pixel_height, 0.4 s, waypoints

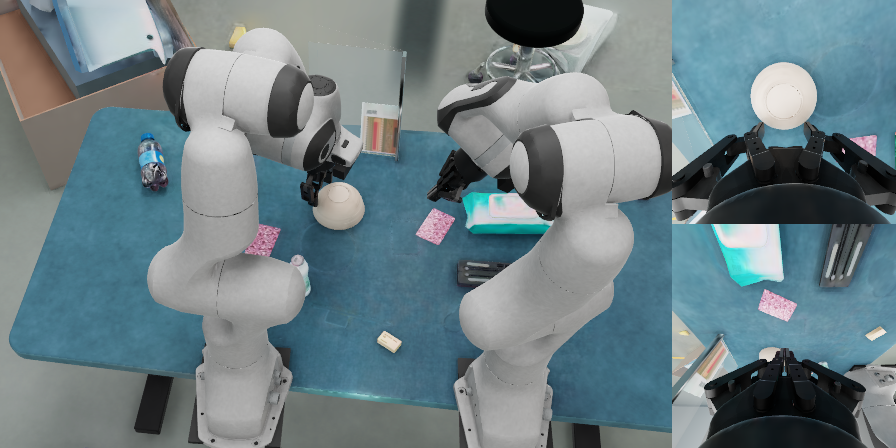R 205 1349 1054, -50 87 5, -11 0 -99, 1. L -35 1446 1140, 0 100 2, -44 2 -90, 62. Camera 1492, 0 81 59, 100 0 0

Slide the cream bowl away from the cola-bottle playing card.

R436193143500500500499 L355201041497546500500
